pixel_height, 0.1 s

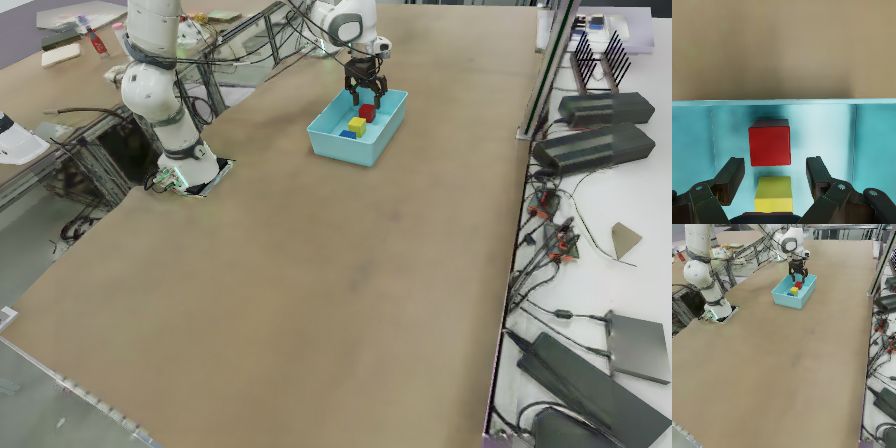R 37 666 1147, 0 100 -2, 89 -1 -46, 64. Camera 734, -9 75 66, 99 11 0

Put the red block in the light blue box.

R365086145502500500500
